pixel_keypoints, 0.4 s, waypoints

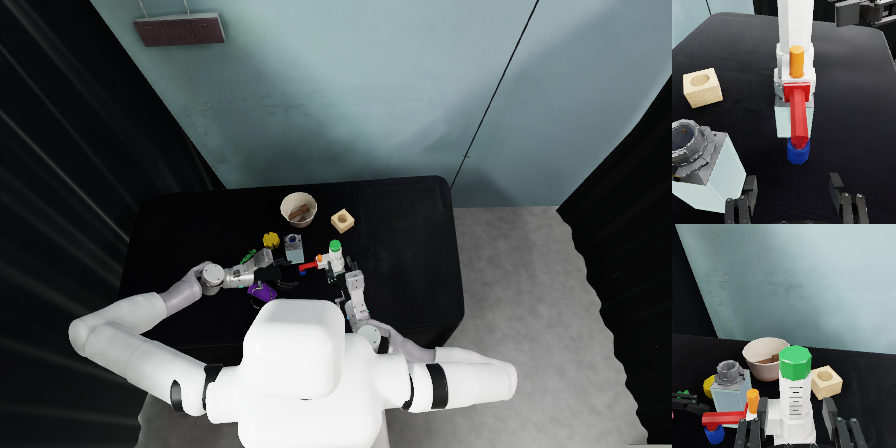R 11 118 1182, -28 -73 63, 96 -25 14, 52. L -147 161 1281, 81 1 58, 31 84 -45, 71. Camera 1296, 1 -49 -87

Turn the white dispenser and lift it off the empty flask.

R516609500493562500514554499 L449580559486595543479555546
